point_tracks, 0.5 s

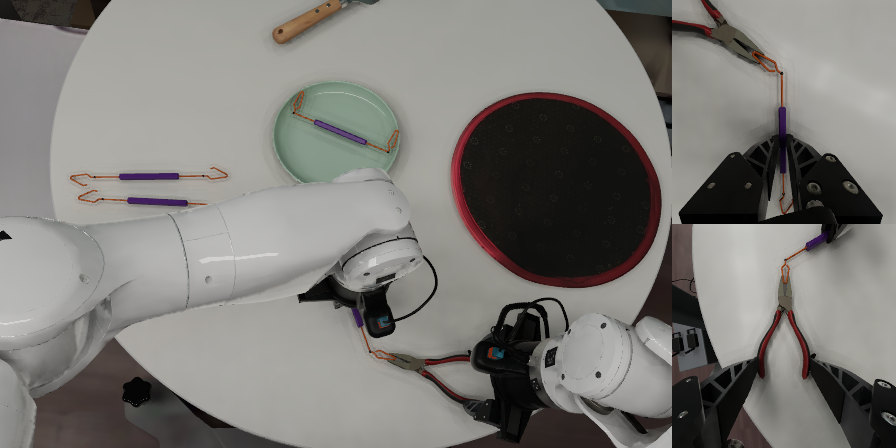R 173 197 846, -37 25 89, 26 -89 36, 62. L 19 94 879, -5 37 93, -95 28 -16, 7. Camera 865, 5 -36 -93
0: (532.8, 374.7, 0.739)
1: (466.7, 412.2, 0.831)
2: (479.0, 348.5, 0.861)
10: (358.1, 267.1, 0.767)
11: (341.1, 298.3, 0.877)
12: (360.5, 292.3, 0.881)

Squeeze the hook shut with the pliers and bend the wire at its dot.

0: (532.6, 375.0, 0.739)
1: (469.7, 396.1, 0.839)
2: (475.8, 364.3, 0.854)
10: (383.7, 265.5, 0.769)
11: (365.4, 292.8, 0.881)
12: (380.5, 293.5, 0.881)
